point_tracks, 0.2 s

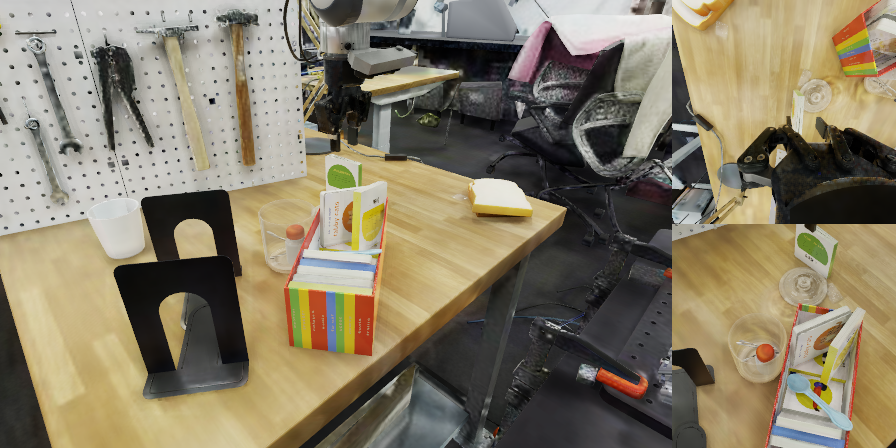R 16 -162 796, 1 87 49, -66 37 -65, 48. Camera 382, -1 -87 -49
0: (344.3, 80.4, 0.737)
1: (354.9, 139.2, 0.818)
2: (332.9, 147.4, 0.774)

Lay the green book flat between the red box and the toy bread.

0: (343.3, 80.2, 0.740)
1: (354.2, 138.8, 0.820)
2: (332.6, 147.0, 0.776)
